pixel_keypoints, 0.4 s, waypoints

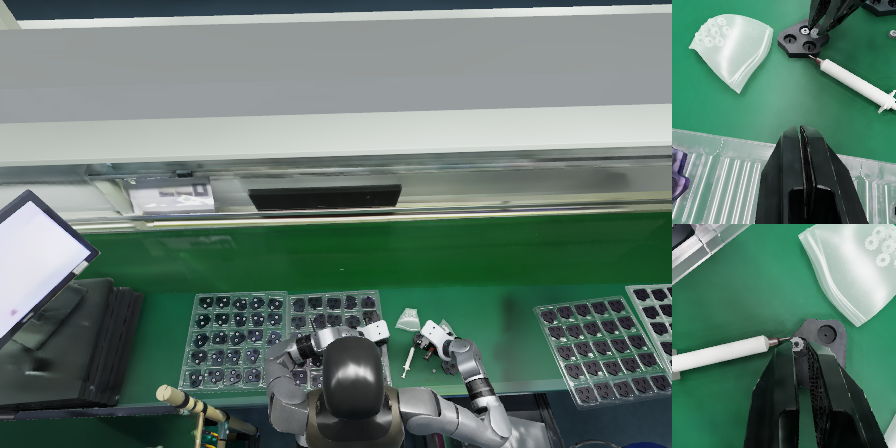R 255 356 1141, -51 11 85, 61 -65 45, 6. L 151 347 1128, 76 22 61, 21 80 -56, 0. Camera 1177, -1 -56 -83

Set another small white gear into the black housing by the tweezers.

R614687508583680509586674506 L521672500551679500550669500
